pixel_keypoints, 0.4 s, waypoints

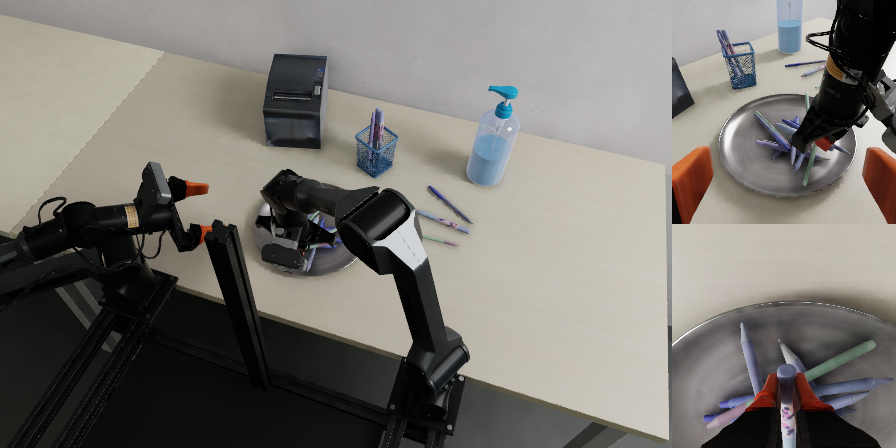R -77 49 1169, 6 49 87, -95 -24 20, 10. L -239 -29 1053, 86 -14 49, 42 75 -52, 98. Camera 1019, 0 -60 -80

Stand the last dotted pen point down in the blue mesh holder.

R455461442465510450456505448 L310490500384515499366442501
